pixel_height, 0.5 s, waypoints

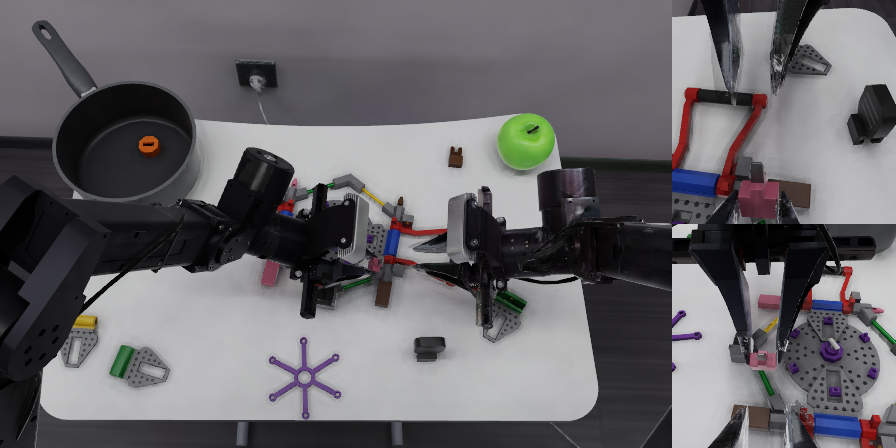R 120 740 298, -90 43 10, 10 -2 99, 19. L 50 764 300, 87 49 -7, -9 2 -100, 17. Camera 841, 1 91 42, 100 -2 0

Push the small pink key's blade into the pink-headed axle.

R399262098500497507501 L366264077500500500483
